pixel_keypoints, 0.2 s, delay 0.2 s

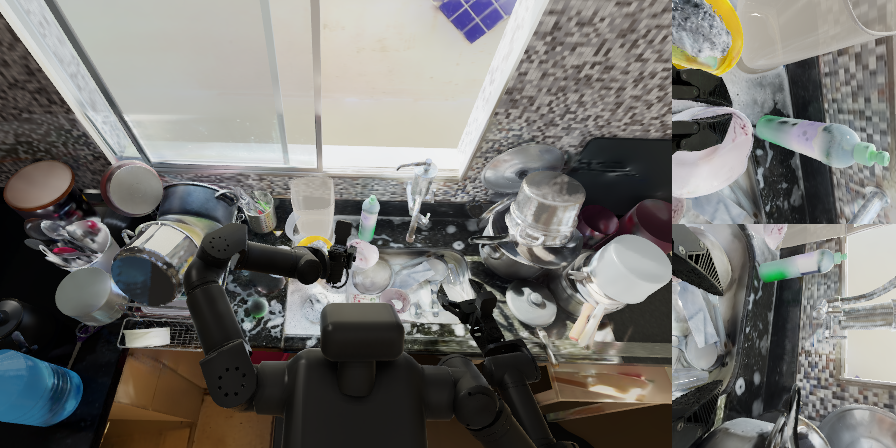R 389 181 1271, -19 -60 78, 98 -15 12, 95. L 42 81 1334, 19 -17 97, 97 20 -15, 8. Camera 1413, 2 -53 -85

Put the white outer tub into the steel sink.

R632622500600585501630577500 L513551538523539534518537533
